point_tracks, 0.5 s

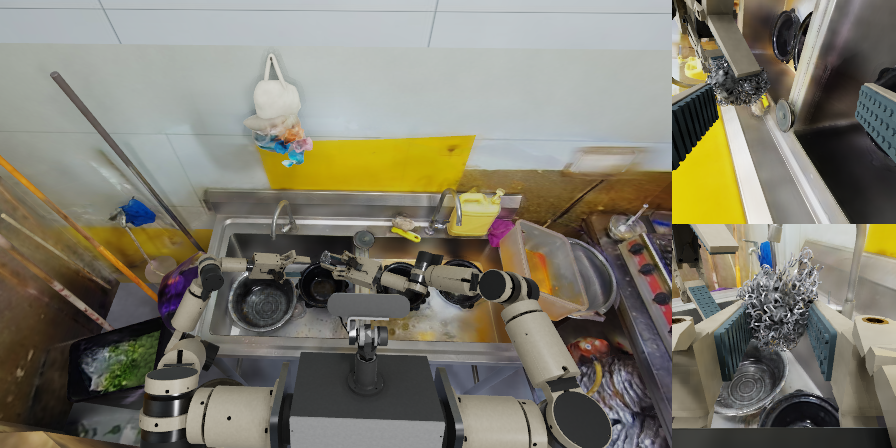R -27 123 1253, -86 -22 46, 45 -74 50, 32. L -102 146 1249, 88 9 47, -41 67 62, 76. Camera 1269, -1 -56 -83
0: (359.8, 270.7, 1.197)
1: (324.1, 267.1, 1.240)
2: (331.3, 254.8, 1.266)
10: (270.5, 266.4, 1.193)
11: (300.1, 276.2, 1.279)
12: (310.4, 259.1, 1.220)

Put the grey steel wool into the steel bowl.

0: (359.7, 270.7, 1.197)
1: (326.3, 263.2, 1.248)
2: (329.1, 258.5, 1.258)
10: (272.7, 261.5, 1.183)
11: (305.0, 267.7, 1.266)
12: (312.9, 252.5, 1.195)
